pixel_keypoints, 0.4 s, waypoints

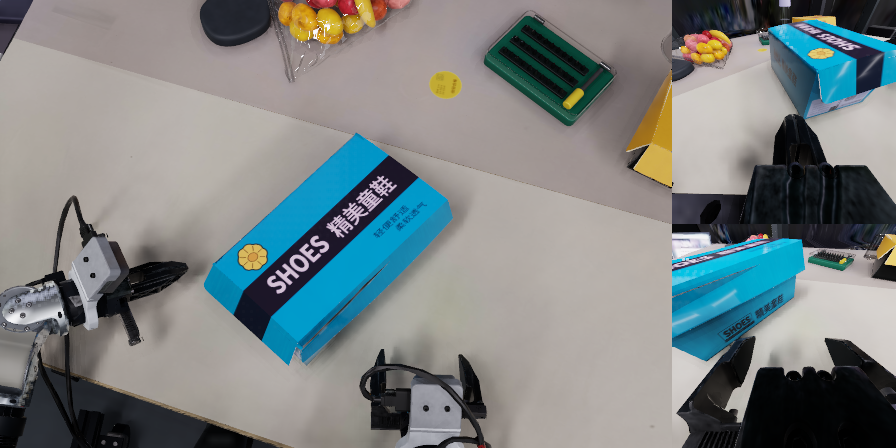R 97 151 834, 4 -71 70, 100 3 -2, 83. L -183 52 872, 85 -27 46, 44 83 -33, 0. Camera 883, 0 -38 -93

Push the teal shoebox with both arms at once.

R592854498537704496630706498 L237619500343579500337557500
